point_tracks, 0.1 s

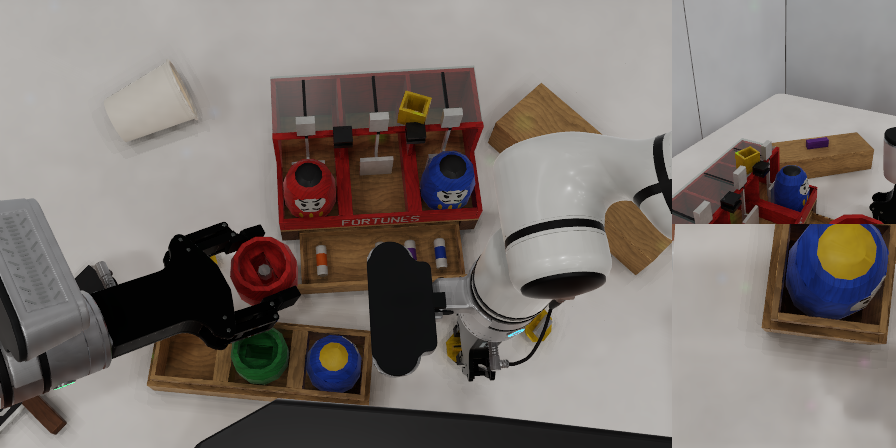R 128 118 747, 0 36 93, -5 -93 36, 21. L -58 36 599, 78 -26 57, 50 81 -31, 52. Camera 764, 0 -36 -93
0: (488.9, 313.8, 0.635)
1: (468.2, 364.5, 0.740)
2: (463.7, 323.6, 0.755)
10: (119.7, 319.7, 0.530)
11: (284.6, 307.3, 0.587)
12: (241.9, 232.2, 0.610)

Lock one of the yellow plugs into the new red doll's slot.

0: (486.9, 316.4, 0.639)
1: (465.3, 356.0, 0.747)
2: (463.3, 336.0, 0.754)
10: (120.1, 319.4, 0.530)
11: (272.3, 284.8, 0.594)
12: (254.2, 252.9, 0.603)
